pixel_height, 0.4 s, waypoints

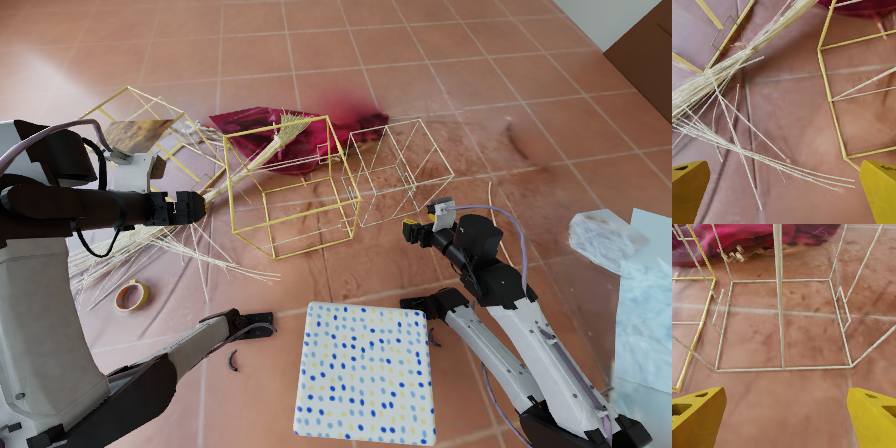R 266 514 220, -23 56 79, 96 0 27, 76. L -341 387 187, -4 88 47, 100 2 6, 94. Camera 690, 3 93 36, 100 -3 0

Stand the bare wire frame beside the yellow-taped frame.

R421219181501498500501 L174207303500500500501
